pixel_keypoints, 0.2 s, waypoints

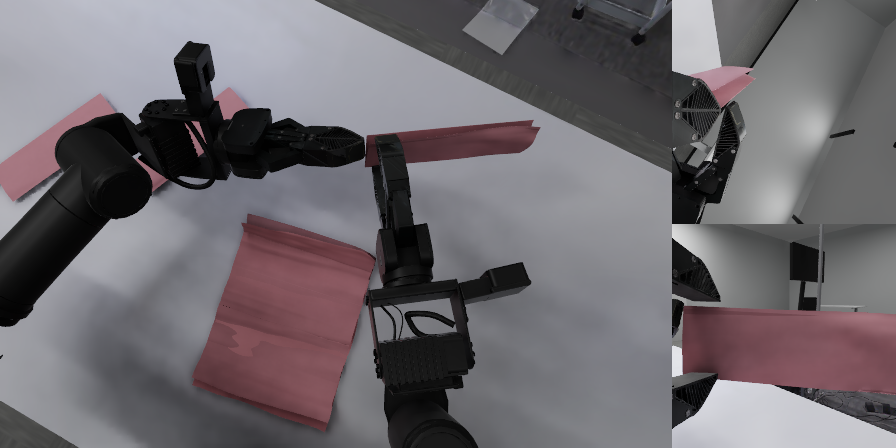R 60 -84 593, -12 -92 38, 2 38 92, 66. L 22 -92 569, 98 8 -20, -19 73 -65, 0. Camera 748, 0 -17 -98

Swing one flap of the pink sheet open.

R565533500550375506546422495 L430366543518378547521364546
